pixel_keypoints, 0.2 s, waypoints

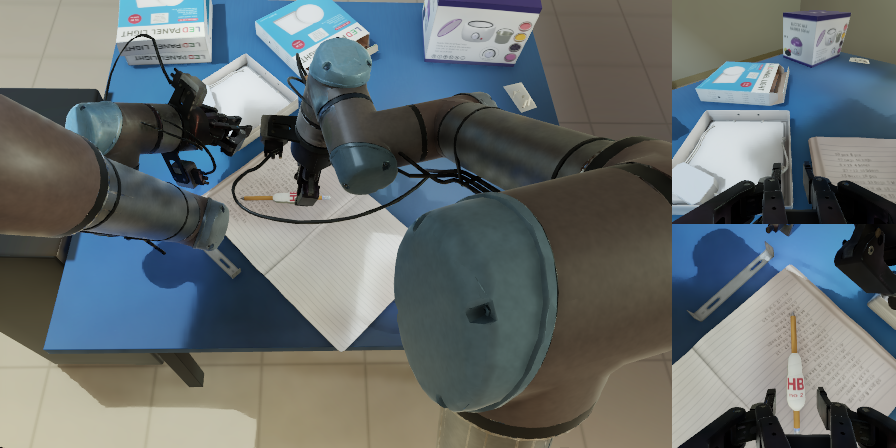R -60 -63 945, -22 47 86, -1 -88 47, 46. L -178 -179 990, 52 -16 84, 70 64 -31, 26. Camera 854, 4 -48 -88

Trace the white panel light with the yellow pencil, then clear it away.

R479377479466461482467417480 L348351475407364477389340479
